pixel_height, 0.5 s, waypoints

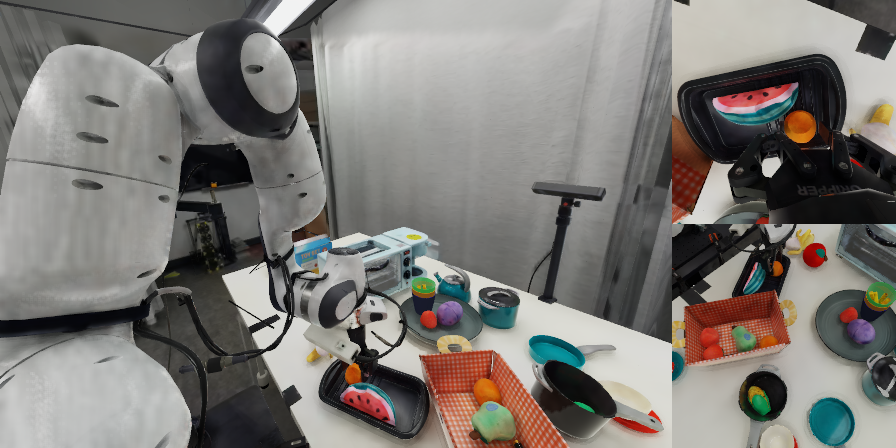R -4 563 524, 0 100 0, -77 0 64, 62. Camera 590, -3 29 96, 100 9 0

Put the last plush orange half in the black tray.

R355358074504515500499
